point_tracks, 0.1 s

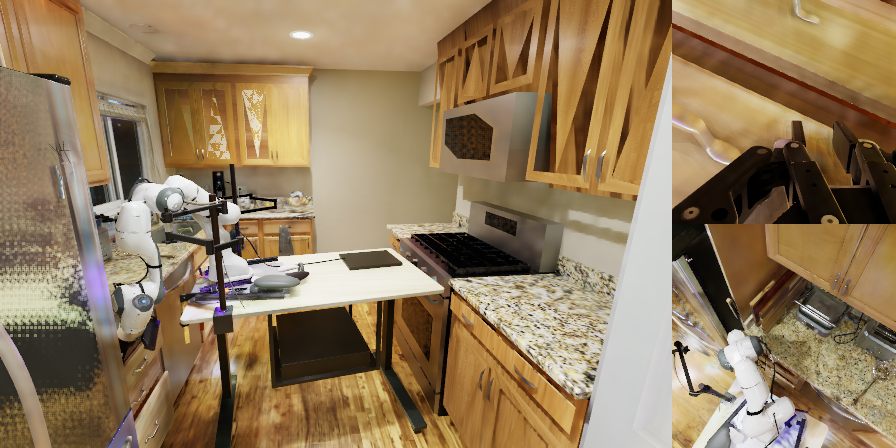R -880 540 1246, -53 76 38, 28 58 -76, 24. Camera 663, 0 -97 -24
0: (126.4, 339.5, 1.201)
1: (119.5, 352.8, 1.263)
2: (116.7, 362.8, 1.230)

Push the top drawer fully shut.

0: (137.5, 340.9, 1.199)
1: (131.6, 354.4, 1.264)
2: (129.1, 364.3, 1.230)
